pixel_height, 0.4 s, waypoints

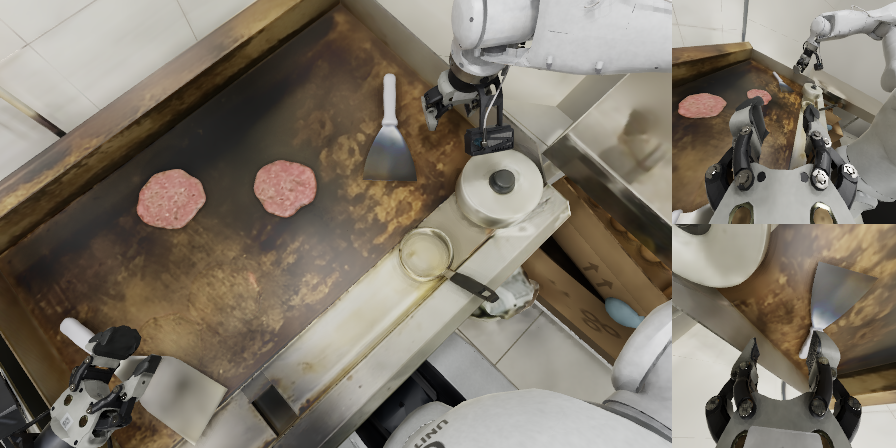R 201 637 369, 2 100 -1, -98 2 -19, 69. L -250 510 -27, 55 1 83, 77 -38 -51, 49. Camera 752, 0 97 25, 100 0 0

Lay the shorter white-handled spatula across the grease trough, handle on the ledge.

R394088076508524503501 L137348242500500500501
